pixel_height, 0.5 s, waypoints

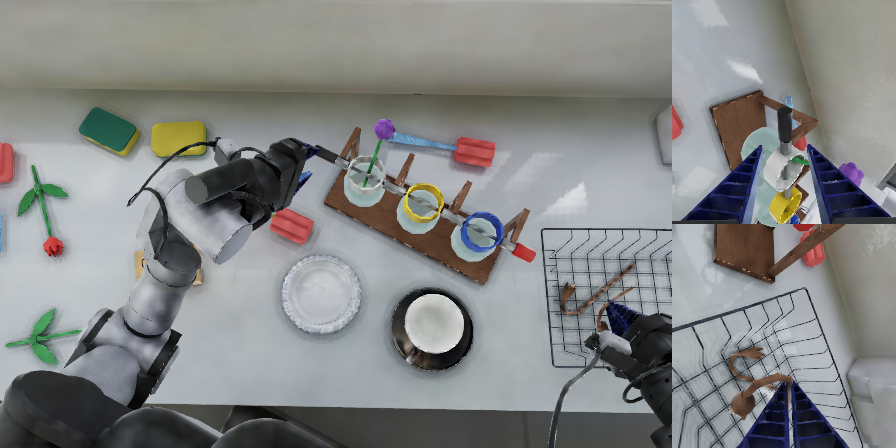R 469 874 102, -16 64 75, 36 -67 65, 5. L -43 810 339, 43 70 57, 33 -71 62, 46. Camera 1002, 0 96 27, 100 0 0

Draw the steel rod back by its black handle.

R605307111500501500534 L311162192500500500499
